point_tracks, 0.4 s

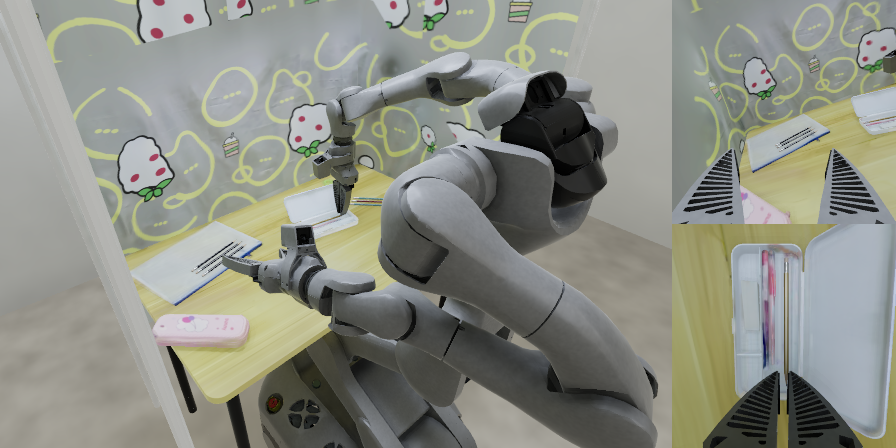R 19 -45 1371, 0 82 57, -51 -49 71, 10. L -174 70 891, -59 -13 79, 81 -7 59, 119. Camera 765, 0 -83 -56
0: (342.0, 177.8, 1.303)
1: (344.2, 212.3, 1.360)
2: (339.3, 208.1, 1.381)
10: (282.0, 269.0, 0.796)
11: (283.2, 253.1, 0.932)
12: (223.1, 260.5, 0.850)

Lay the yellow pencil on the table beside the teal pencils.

0: (341.7, 177.9, 1.310)
1: (343.9, 212.4, 1.366)
2: (339.1, 208.3, 1.387)
10: (282.0, 269.0, 0.796)
11: (283.2, 253.1, 0.932)
12: (223.1, 260.5, 0.851)
